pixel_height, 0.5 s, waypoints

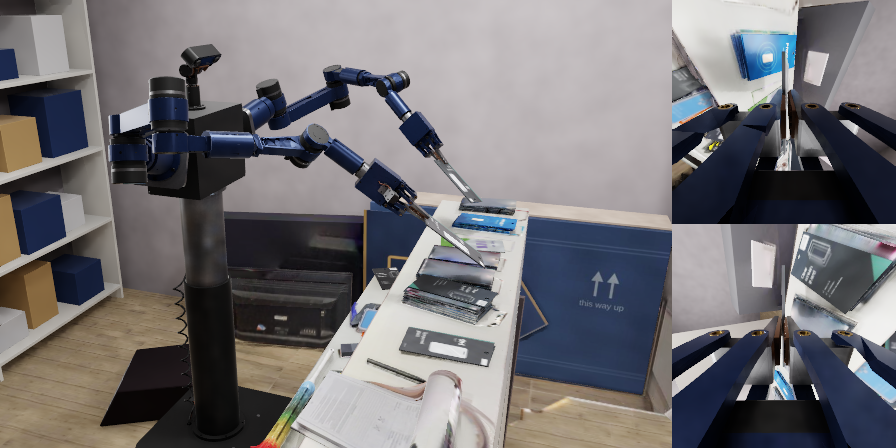R 214 517 1481, 80 60 -5, -60 80 4, 2. L 344 509 1987, 56 64 -52, 65 -73 -21, 2. Camera 1022, 0 34 94, 100 0 0

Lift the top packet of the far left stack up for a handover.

R423242508500521501498 L418171525480525511498
